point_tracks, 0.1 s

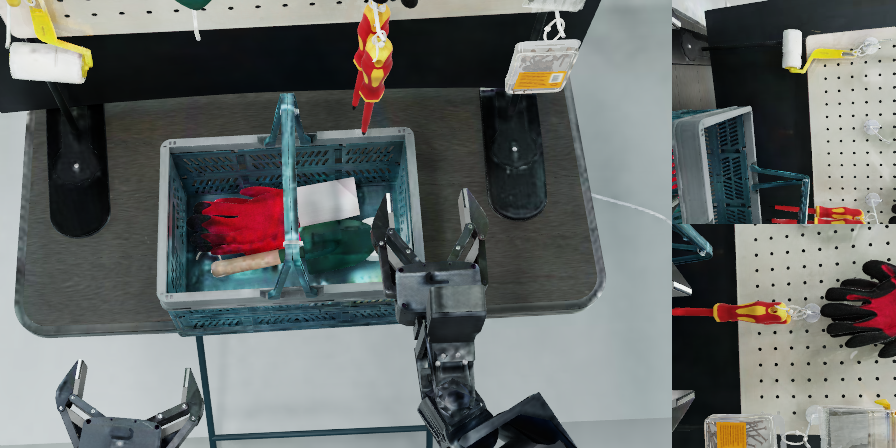R 89 -22 971, -7 -92 38, 100 -6 4, 69. L -211 139 1038, 7 -91 40, 100 8 3, 107. Camera 1190, 0 -36 -93
0: (438.9, 316.9, 0.926)
1: (381.0, 204.3, 0.970)
2: (470.1, 198.9, 0.973)
10: (120.8, 468.6, 0.990)
11: (197.4, 359.2, 1.040)
12: (78.6, 349.7, 1.036)

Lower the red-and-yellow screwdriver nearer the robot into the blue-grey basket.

0: (421.7, 297.1, 0.925)
1: (367.5, 184.9, 0.968)
2: (450.5, 179.3, 0.970)
